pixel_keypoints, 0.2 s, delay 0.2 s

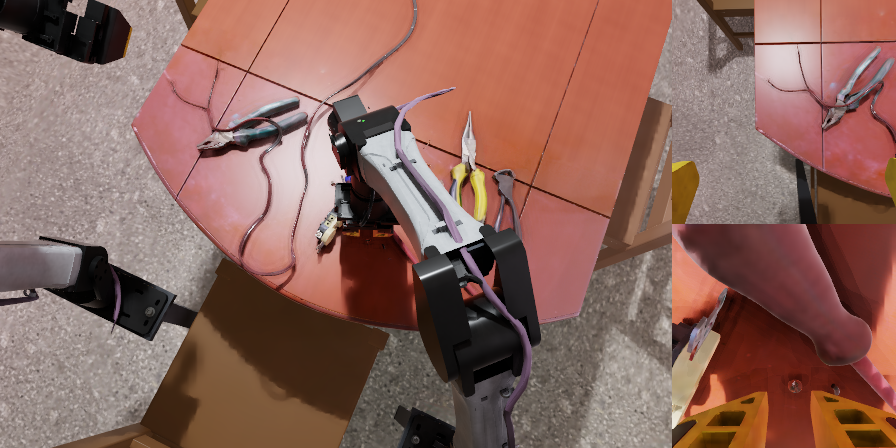R 49 9 788, 1 47 88, 100 4 -3, 22. L -299 -234 571, 18 -16 97, 92 38 -11, 94. Camera 791, 0 -28 -96

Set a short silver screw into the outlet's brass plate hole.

R536457525521514521543515521
